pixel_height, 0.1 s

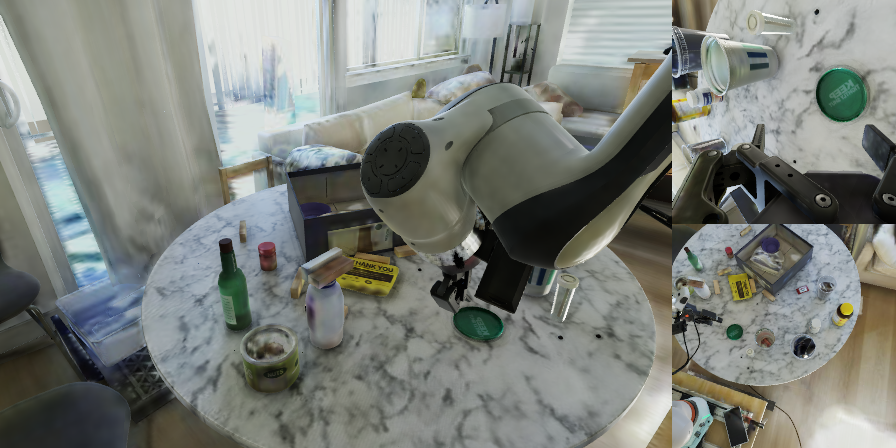R 205 356 521, 47 71 53, -46 71 -53, 88. Camera 497, -1 46 89, 100 2 0

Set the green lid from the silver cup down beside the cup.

done
